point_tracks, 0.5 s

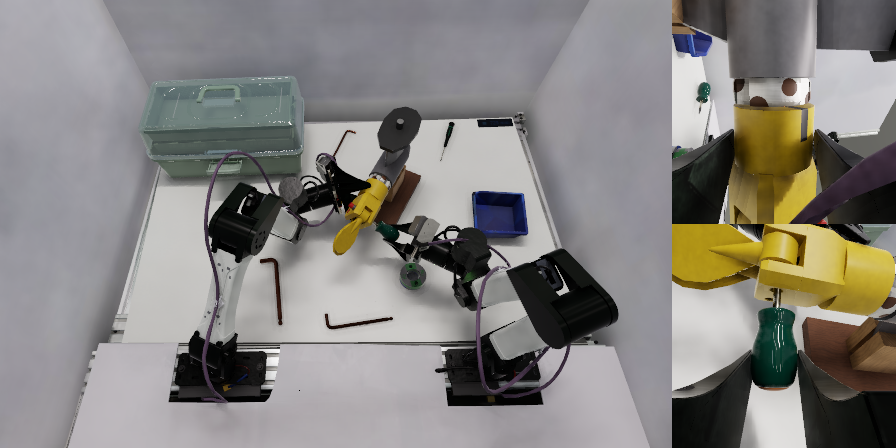R 129 23 935, -86 -41 30, 47 -87 17, 34. L 78 -75 964, 96 -28 -4, -20 -57 -80, 62. Camera 946, -2 -50 -87
0: (438.2, 255.8, 0.898)
1: (385.5, 243.7, 0.930)
2: (395.7, 224.0, 0.939)
10: (321.0, 207.5, 0.968)
11: (365.7, 182.4, 0.931)
12: (370.3, 203.8, 0.997)

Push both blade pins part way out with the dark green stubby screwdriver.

0: (440.9, 263.5, 0.913)
1: (392.1, 246.3, 0.953)
2: (395.8, 239.2, 0.958)
10: (321.3, 207.6, 0.968)
11: (366.2, 183.6, 0.931)
12: (370.8, 204.1, 0.992)
